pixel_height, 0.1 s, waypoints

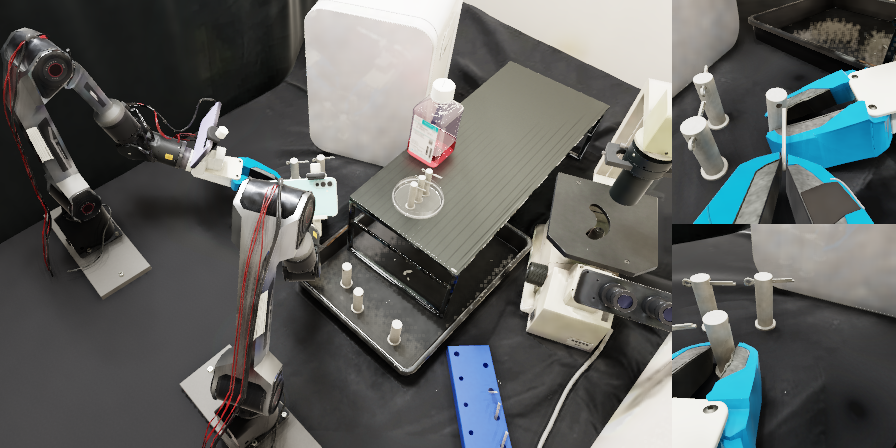R -63 886 783, 3 38 92, 100 0 -3, 20. L -129 851 778, 90 43 -1, -2 0 -100, 2. Camera 904, 0 79 62, 100 0 0

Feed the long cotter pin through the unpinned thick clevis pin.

R308194017500500500480 L280184054500500500498
